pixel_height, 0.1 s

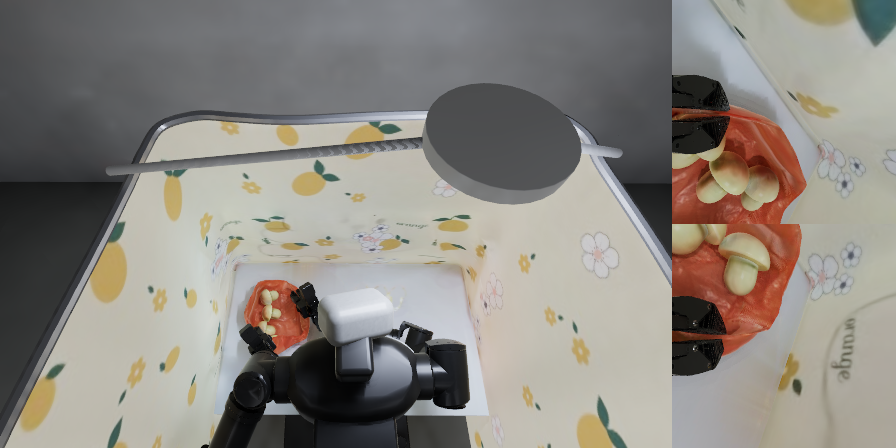R -184 1421 549, -51 58 64, 82 10 56, 3. L -331 1377 375, -46 65 60, 75 -7 66, 3. Camera 1452, 0 85 53, 100 1 0

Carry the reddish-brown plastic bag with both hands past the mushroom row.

R294292030500500500540 L252331073500500500540
